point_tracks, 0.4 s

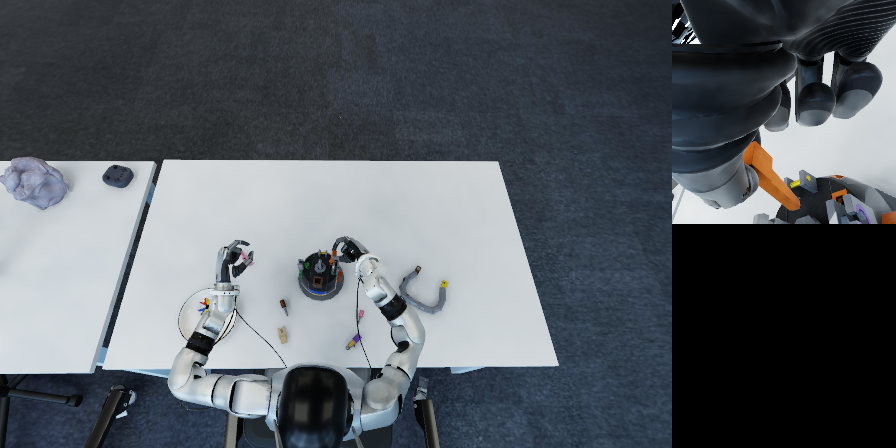R -7 87 996, -95 12 28, 6 -82 56, 15, tips -41 78 127, -39 107 127, -32 75 77, -47 78 73, -57 81 60. L -234 67 918, 85 -47 24, -45 -88 -12, 17, tips 14 81 129, 12 111 128, 14 81 76, 29 84 75, 42 84 66. Camera 1121, 2 -48 -88
0: (373.8, 249.5, 0.963)
1: (333.3, 258.6, 0.987)
2: (334.1, 248.3, 1.006)
3: (-0.041, 0.078, 0.127)
4: (-0.039, 0.107, 0.127)
5: (-0.032, 0.075, 0.077)
6: (-0.047, 0.078, 0.073)
7: (-0.057, 0.081, 0.060)
10: (208.1, 270.8, 0.889)
11: (246.5, 242.7, 0.915)
12: (253.0, 254.5, 0.920)
13: (0.014, 0.081, 0.129)
14: (0.012, 0.111, 0.128)
15: (0.014, 0.081, 0.076)
16: (0.029, 0.084, 0.075)
17: (0.042, 0.084, 0.066)

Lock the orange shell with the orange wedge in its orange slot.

0: (368.5, 250.6, 0.987)
1: (332.2, 257.1, 1.038)
2: (333.2, 251.3, 1.049)
10: (207.8, 270.9, 0.888)
11: (245.9, 242.1, 0.915)
12: (253.1, 255.4, 0.920)
13: (0.015, 0.082, 0.129)
